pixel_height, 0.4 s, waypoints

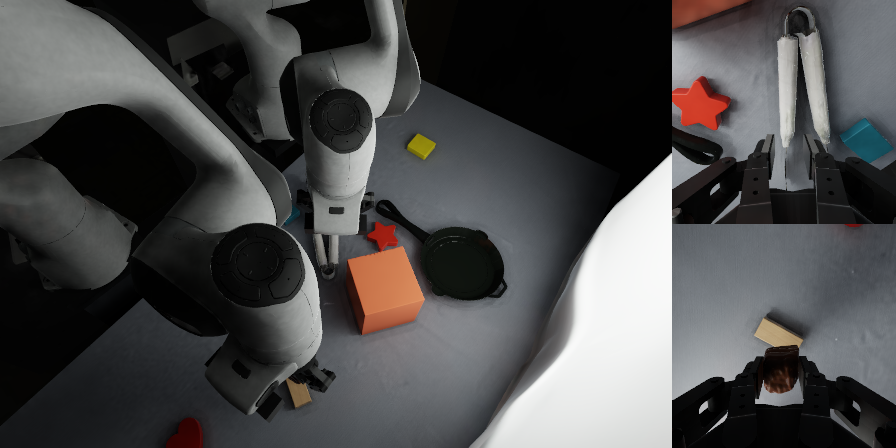R -59 604 139, 0 100 0, -80 0 61, 31. L -3 624 421, -3 96 28, -100 -3 2, 26. Camera 701, 0 84 53, 100 0 0

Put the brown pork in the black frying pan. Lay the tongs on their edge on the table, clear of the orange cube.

R295366096500500500469 L334218036
